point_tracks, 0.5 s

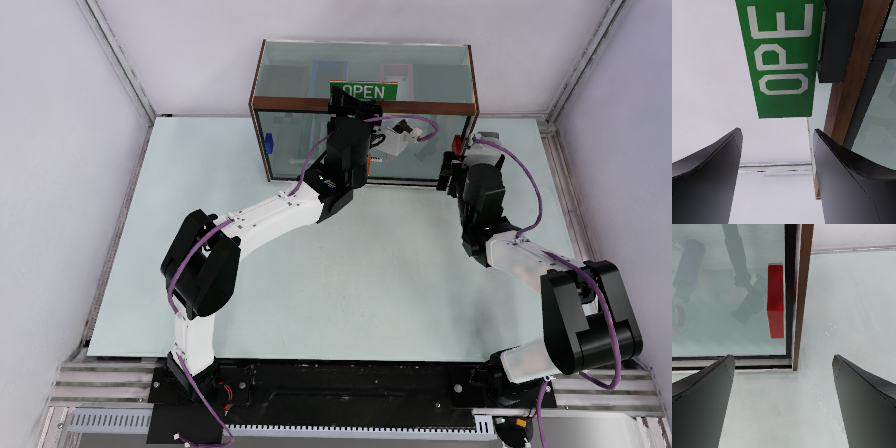R 276 -126 966, 8 -76 65, 100 6 -6, 68. L 4 -245 876, 7 -85 52, -1 52 86, 49. Camera 955, -2 -51 -86
0: (467.8, 206.3, 0.888)
1: (441.6, 165.3, 0.969)
2: (481.9, 167.5, 0.964)
10: (333.6, 147.0, 0.814)
11: (337.7, 113.8, 0.906)
12: (338.1, 87.4, 0.847)

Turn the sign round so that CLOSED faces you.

0: (467.9, 206.3, 0.888)
1: (441.6, 165.2, 0.968)
2: (482.1, 167.4, 0.963)
10: (334.9, 143.7, 0.815)
11: (339.1, 110.4, 0.906)
12: (338.9, 83.6, 0.846)
